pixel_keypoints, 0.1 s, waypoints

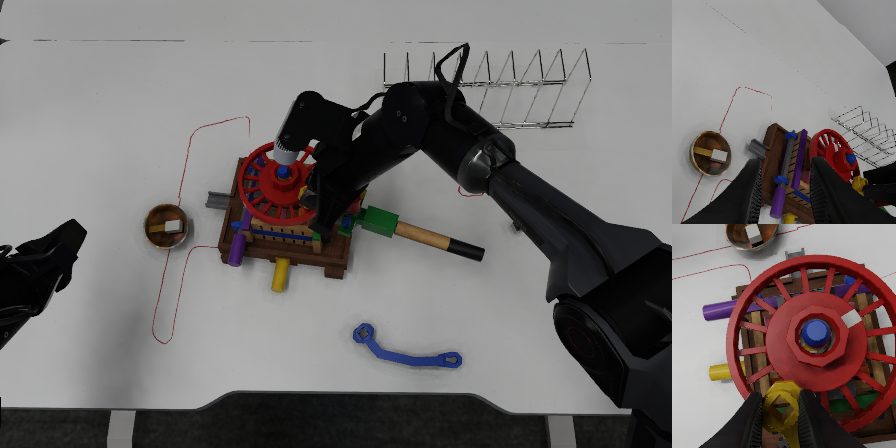R -28 -41 787, -50 29 82, 32 -82 48, 19. L -279 15 658, 28 -58 76, 77 -34 -55, 26. Camera 853, -1 -42 -91

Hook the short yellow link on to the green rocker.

R513400499471466514475445501 L150645500241513501219532498
